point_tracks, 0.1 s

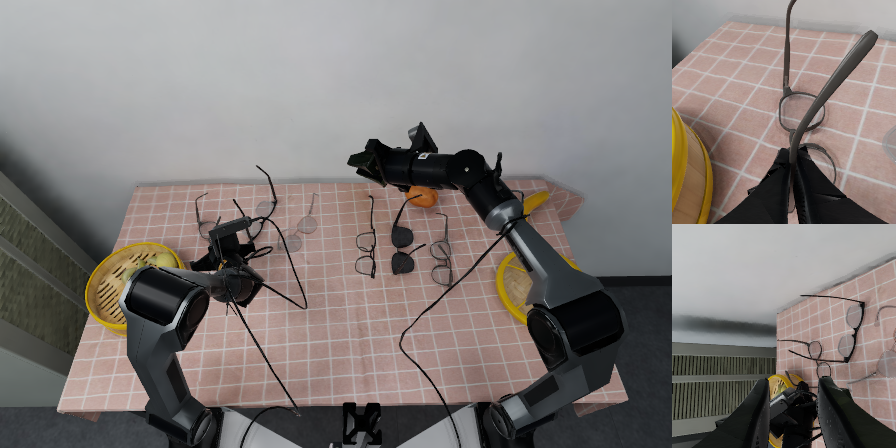R 45 -114 781, -75 -16 65, 53 45 72, 26. L -288 48 972, -50 -33 80, 86 -31 40, 3. Camera 923, -1 -56 -83
0: (414.1, 168.6, 0.703)
1: (353.7, 157.6, 0.764)
2: (365.4, 171.0, 0.797)
10: (229.7, 264.8, 0.876)
11: (219.9, 242.7, 0.977)
12: (210.6, 245.9, 0.967)

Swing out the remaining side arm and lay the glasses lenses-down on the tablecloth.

0: (441.1, 182.1, 0.667)
1: (377.2, 165.6, 0.730)
2: (388.6, 179.6, 0.763)
10: (230.6, 265.5, 0.880)
11: (220.3, 243.5, 0.980)
12: (212.1, 246.2, 0.972)
